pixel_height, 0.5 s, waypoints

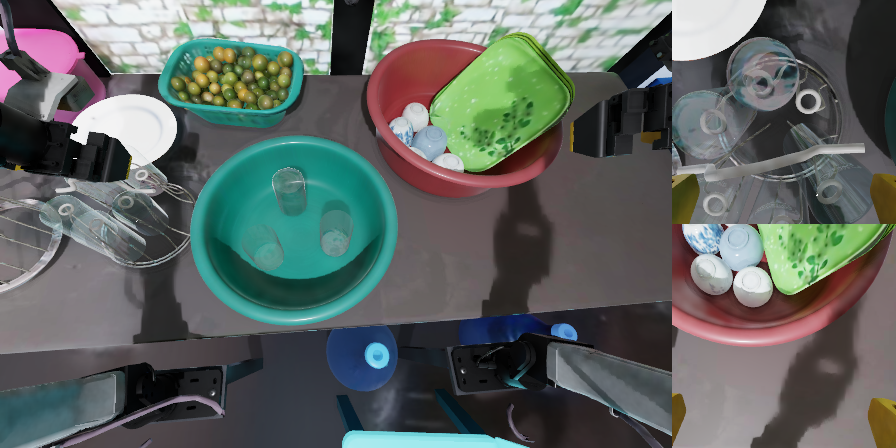R 370 261 242, -2 88 48, 100 -2 8, 94. L -348 346 238, -1 95 30, 99 4 -10, 87. Camera 570, 4 92 40, 100 -4 0

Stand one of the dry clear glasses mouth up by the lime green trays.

L100137207477509501482
